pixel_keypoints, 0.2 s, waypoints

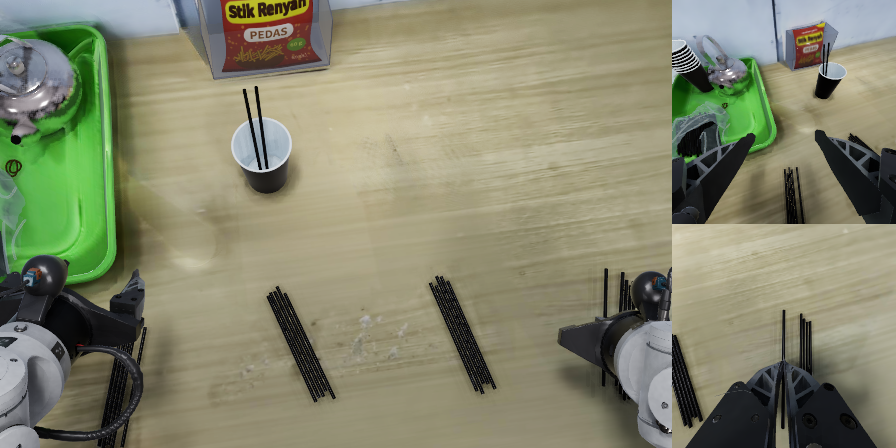R 311 117 955, 5 -7 100, 99 13 -4, 3. L -251 50 874, 10 -40 91, 99 13 -5, 81. Camera 980, 0 -35 -94

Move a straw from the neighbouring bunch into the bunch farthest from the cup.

R807694520768658517783661517 L216662501312582500214562500
